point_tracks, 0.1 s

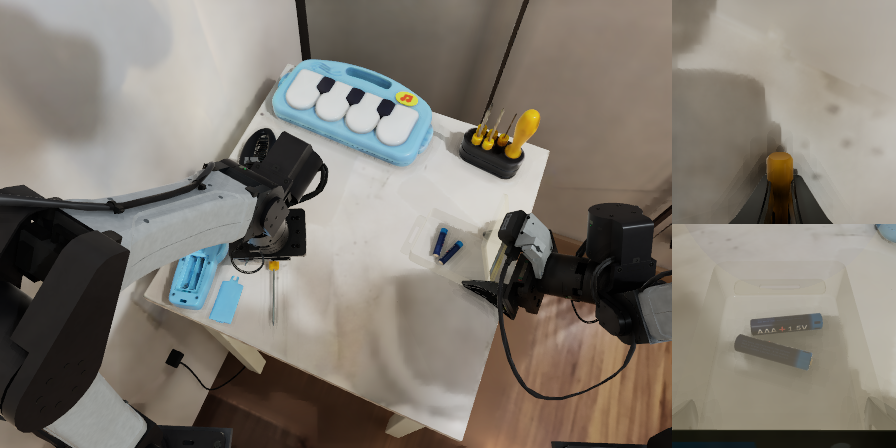R 213 54 733, -76 -13 64, 46 -80 38, 83. L -94 32 755, -2 23 97, 100 -4 3, 10. Camera 709, -2 -43 -90
0: (569.1, 277.0, 0.657)
1: (469.7, 290.8, 0.713)
2: (494.3, 232.2, 0.753)
10: (264.5, 227.7, 0.638)
11: (283.7, 245.1, 0.756)
12: (263.6, 245.8, 0.755)

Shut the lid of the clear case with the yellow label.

0: (567.6, 275.9, 0.658)
1: (466.6, 292.7, 0.714)
2: (496.4, 226.0, 0.757)
10: (264.7, 227.5, 0.638)
11: (290.2, 244.6, 0.756)
12: (257.4, 245.9, 0.754)
